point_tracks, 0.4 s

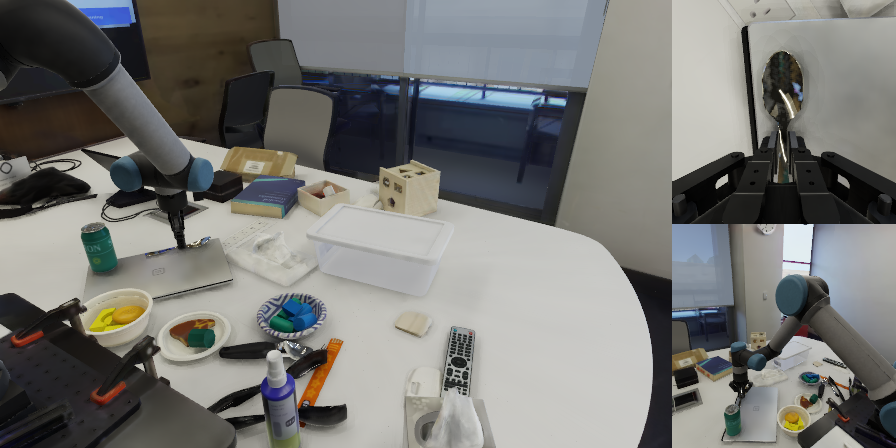R -431 48 1217, 2 89 45, 34 42 -84, 9. Camera 641, -2 -89 -46
0: (173.1, 202.0, 1.163)
1: (180.9, 239.1, 1.229)
2: (181.3, 243.8, 1.205)

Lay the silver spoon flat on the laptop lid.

0: (173.3, 202.1, 1.163)
1: (180.8, 236.0, 1.247)
2: (181.9, 247.3, 1.189)
